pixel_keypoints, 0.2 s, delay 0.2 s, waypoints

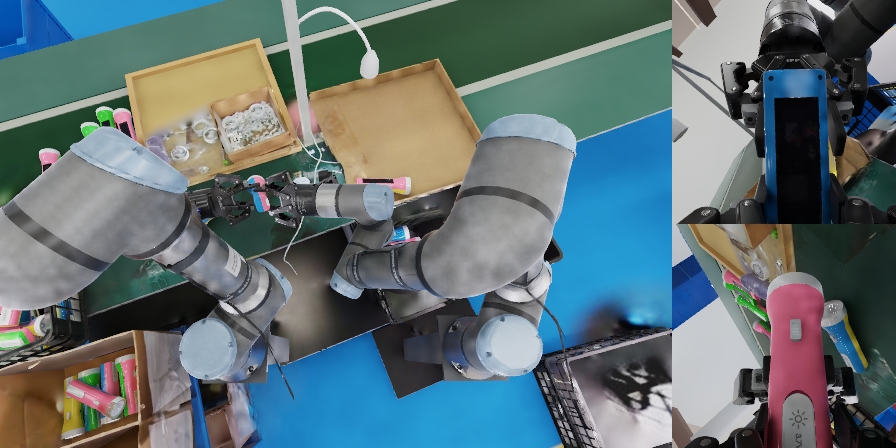R -184 -62 833, -91 -5 40, 15 89 44, 48. L -199 -77 863, 98 -20 7, 15 87 46, 42. Camera 954, -1 -35 -94

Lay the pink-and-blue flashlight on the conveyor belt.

R468464499425456511427468487 L376469501424461489422449511
